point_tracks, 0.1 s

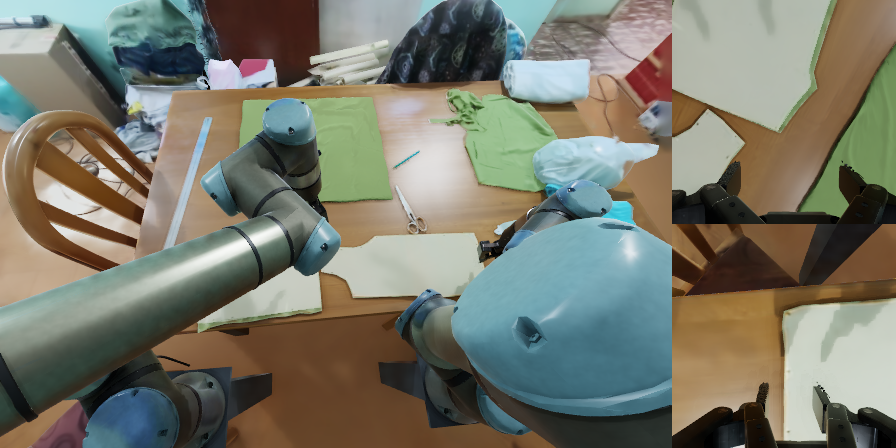R 420 93 757, -4 44 90, -100 -2 -3, 42. L -65 -40 701, 2 36 93, -51 -80 32, 88. Camera 757, 3 -44 -90
0: (517.6, 241.3, 0.649)
1: (501.3, 258.2, 0.758)
2: (479.0, 258.0, 0.756)
10: (304.4, 184.9, 0.589)
11: (300.2, 192.1, 0.718)
12: (320.8, 225.3, 0.684)

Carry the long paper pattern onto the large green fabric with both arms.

0: (517.6, 241.3, 0.649)
1: (501.3, 258.2, 0.758)
2: (478.9, 257.9, 0.756)
10: (332.1, 211.1, 0.640)
11: (325.9, 214.9, 0.770)
12: (338.3, 249.8, 0.727)
